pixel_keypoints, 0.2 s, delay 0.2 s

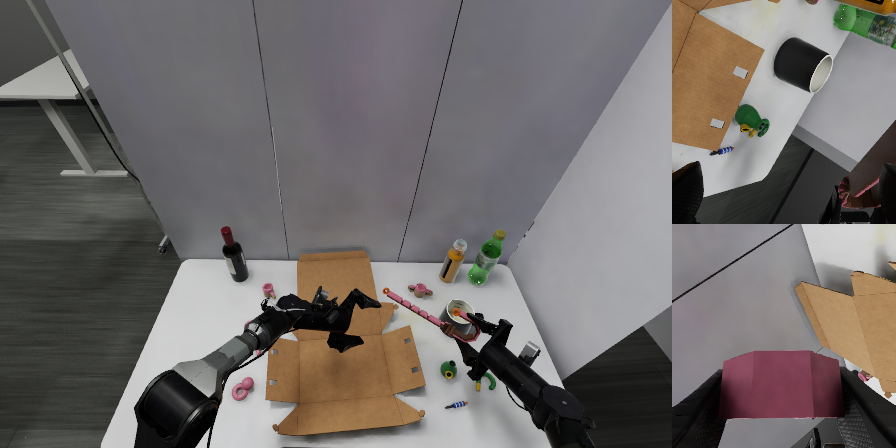R 299 240 736, -33 -37 87, -40 89 22, 55. L 74 239 788, 82 24 52, 39 -89 -21, 99. Camera 945, 1 -71 -71

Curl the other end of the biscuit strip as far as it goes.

R672716500637638501623674499 L504636531554613524532674528
